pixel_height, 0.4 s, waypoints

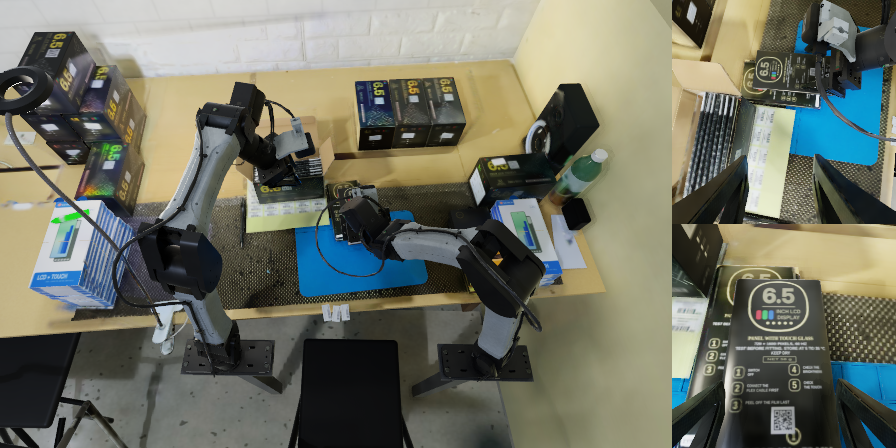R 69 896 489, -11 71 70, 98 -2 18, 78. L -96 713 504, 52 84 15, 28 -1 -96, 47. Camera 948, 0 89 47, 100 0 0

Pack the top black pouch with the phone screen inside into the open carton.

R359215062501500504499 L293173235500500500499
